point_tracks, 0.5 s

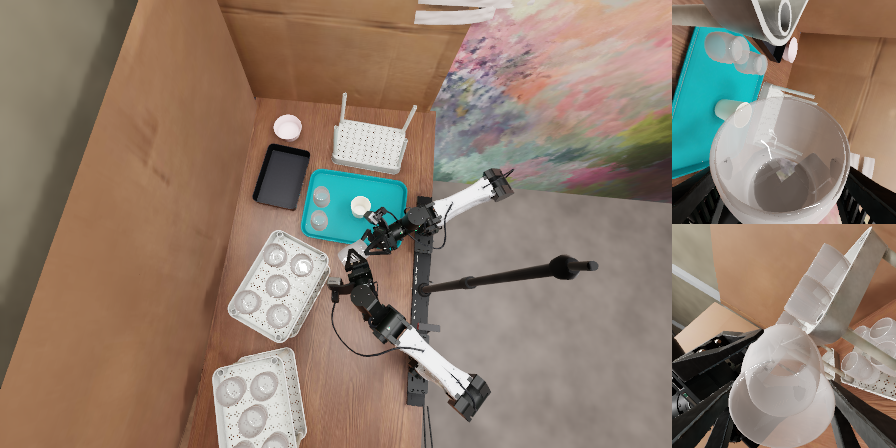R 84 79 1030, -86 44 -26, -36 -15 92, 59. L 54 106 1014, -24 -74 63, -22 -59 -78, 70. Camera 1310, 0 -27 -96
0: (394.4, 232.3, 1.062)
1: (368.7, 252.4, 0.994)
2: (357.6, 246.8, 1.067)
10: (365.3, 292.9, 0.939)
11: (351.1, 250.9, 0.979)
12: (356.2, 265.9, 1.050)

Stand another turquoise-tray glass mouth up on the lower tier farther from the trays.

0: (394.6, 232.2, 1.061)
1: (371.0, 253.7, 0.982)
2: (356.5, 246.4, 1.076)
10: (364.9, 292.7, 0.943)
11: (351.2, 252.7, 0.991)
12: (355.4, 264.7, 1.046)
